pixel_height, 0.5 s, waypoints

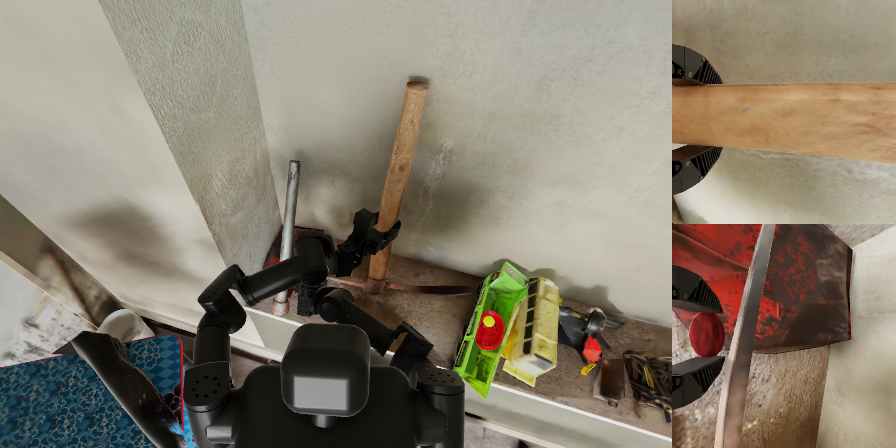R -72 1341 630, 4 78 62, 100 0 -7, 42. L 168 1042 694, 61 30 73, 78 -7 -62, 48. Camera 1387, 0 84 55, 100 0 0

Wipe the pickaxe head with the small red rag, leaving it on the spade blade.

R315282037500500500489 L390220345500500500457
